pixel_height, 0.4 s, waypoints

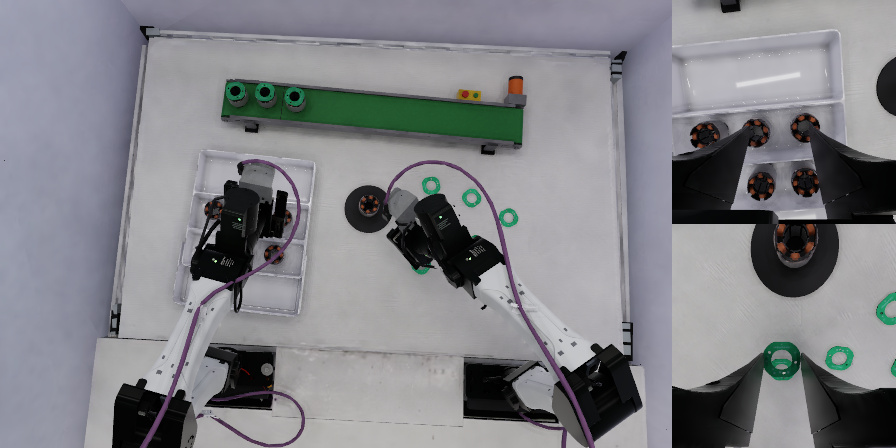R 150 987 115, -43 85 31, 67 6 74, 39. L -154 960 186, 13 70 70, 98 2 -20, 66. Camera 1064, 0 99 15, 100 0 0

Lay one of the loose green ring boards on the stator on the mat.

R390219100513508506461 L249204103505502499501
